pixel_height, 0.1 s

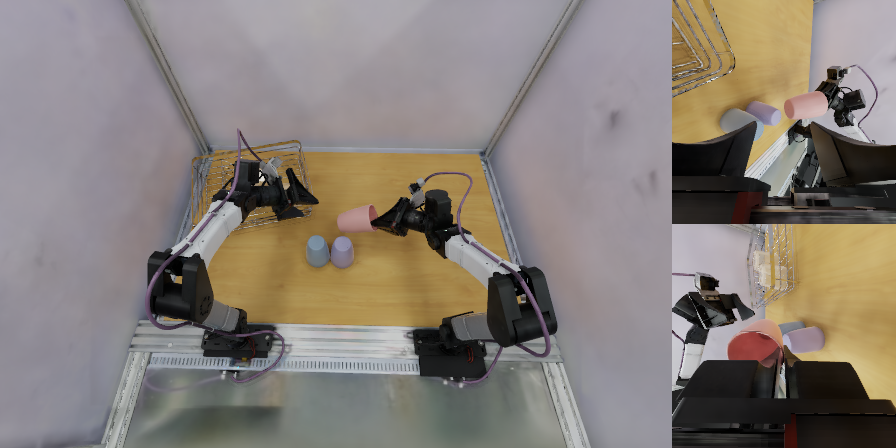R 117 777 475, -77 38 51, 47 88 4, 4. L -87 735 504, 78 48 39, 55 -83 -6, 86. Camera 945, 0 86 52, 100 0 0

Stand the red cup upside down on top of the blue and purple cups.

R367213206512501532496 L304201236507514465499
